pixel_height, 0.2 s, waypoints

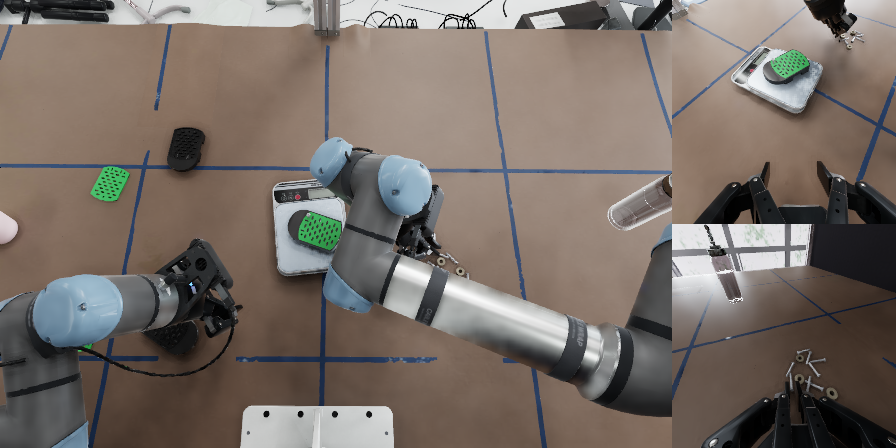R 203 762 219, 67 70 -25, -35 0 -94, 13. L -192 730 124, 30 93 22, 59 0 -81, 71. Camera 786, 1 94 33, 100 -1 0

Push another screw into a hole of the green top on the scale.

R436251014500501499501 L227293056500500500499
